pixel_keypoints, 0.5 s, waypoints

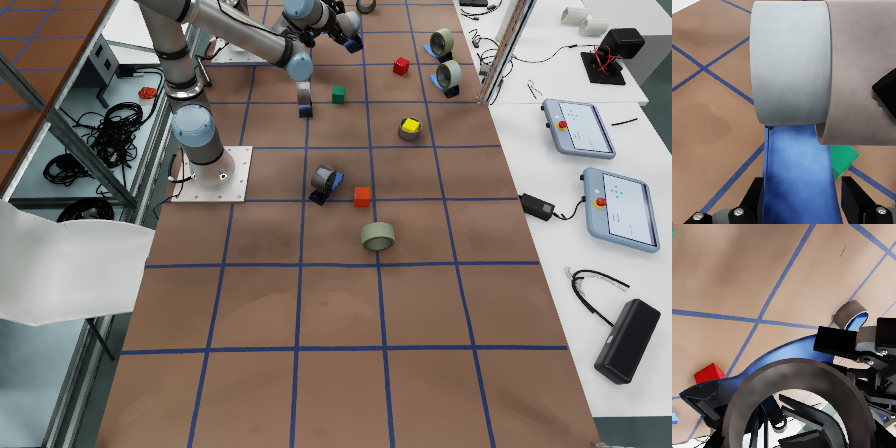R 15 -698 1250, 40 -26 88, -52 -86 -2, 81. L 4 -726 1328, 41 85 34, -78 52 -34, 54. Camera 989, -1 -50 -86

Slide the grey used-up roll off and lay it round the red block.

R484191477503215479494193480 L488165500498217505505214495
